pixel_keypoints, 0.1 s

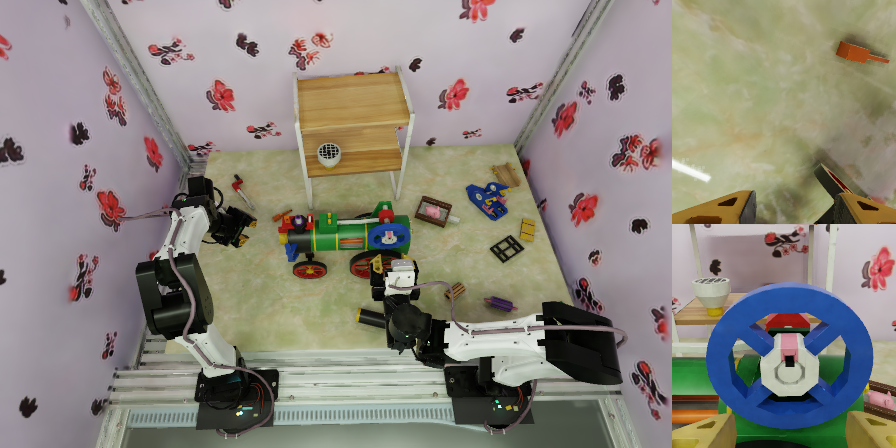R 125 80 809, -2 -84 54, 100 -5 -3, 46. L -242 19 998, 41 17 90, 51 -86 -7, 35. Camera 961, -2 -53 -85

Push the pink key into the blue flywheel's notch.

R561630500540554500571552500 L384488512410487522400505520
